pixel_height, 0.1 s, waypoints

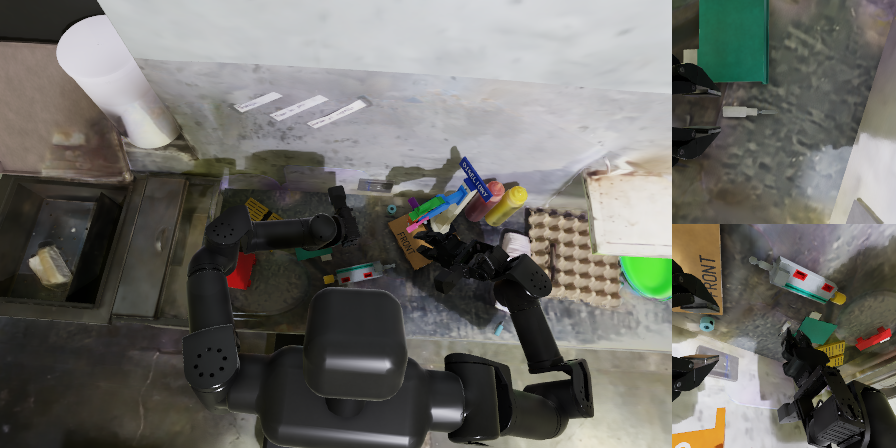R 260 1087 343, -65 61 45, -31 -76 57, 42. L 37 1225 401, -4 99 15, 97 0 25, 29. Camera 1284, 1 94 34, 100 -1 0

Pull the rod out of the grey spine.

R403251132461498522501 L342238058500500500501
